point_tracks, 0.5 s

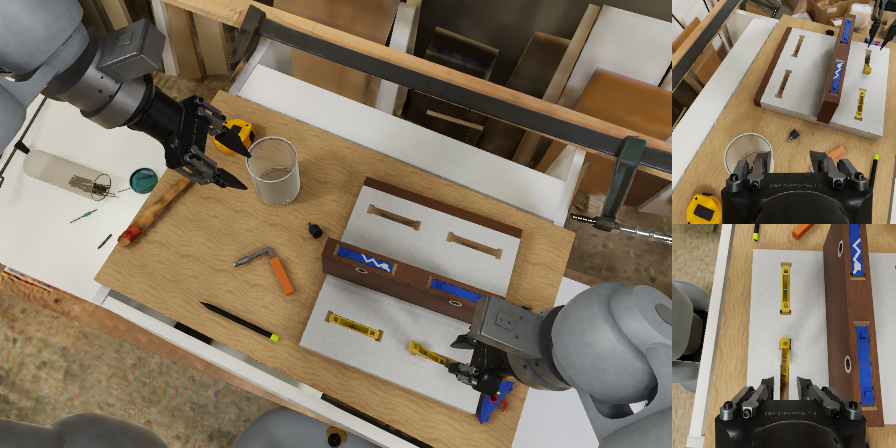R 159 182 679, -25 27 93, 35 -87 35, 26. L -124 -73 663, 53 34 78, -4 93 -37, 47. Camera 1161, 0 -37 -93
0: (500.3, 353.9, 0.568)
1: (447.1, 373.1, 0.671)
2: (456.2, 340.5, 0.687)
10: (173.5, 125.0, 0.569)
11: (240.7, 192.0, 0.650)
12: (246.5, 147.4, 0.675)

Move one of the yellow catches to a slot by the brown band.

0: (481.2, 348.0, 0.578)
1: (432.6, 368.6, 0.681)
2: (442.0, 336.2, 0.698)
10: (173.6, 125.0, 0.569)
11: (240.8, 192.1, 0.650)
12: (246.5, 147.4, 0.675)
